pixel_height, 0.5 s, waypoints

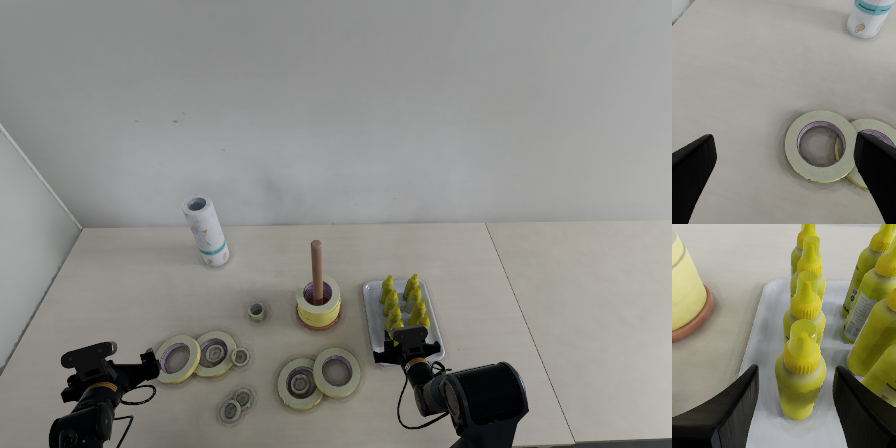R 178 891 404, -15 50 85, 99 1 17, 54. L -431 765 278, -29 66 70, 94 4 35, 99. Camera 963, 1 75 66, 100 -2 0

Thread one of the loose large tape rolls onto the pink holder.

R387355103484482501481 L123363198500500500501
